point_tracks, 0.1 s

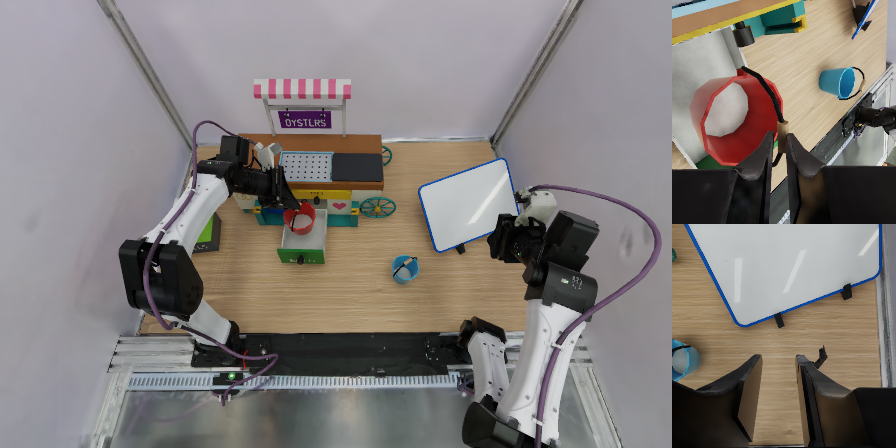R 375 33 701, 2 -42 91, 100 -2 -3, 31. L -109 -54 811, 75 7 66, 66 -12 -74, 9. Camera 863, -2 -51 -86
0: (528.1, 266.8, 0.592)
1: (487.9, 238.6, 0.701)
2: (510.2, 238.2, 0.700)
10: (253.2, 197.9, 0.732)
11: (298.0, 202.8, 0.800)
12: (291.9, 204.7, 0.822)

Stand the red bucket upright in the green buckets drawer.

0: (528.1, 266.8, 0.592)
1: (487.8, 238.6, 0.701)
2: (510.3, 238.2, 0.700)
10: (253.0, 198.5, 0.730)
11: (297.3, 203.8, 0.801)
12: (293.1, 205.1, 0.816)
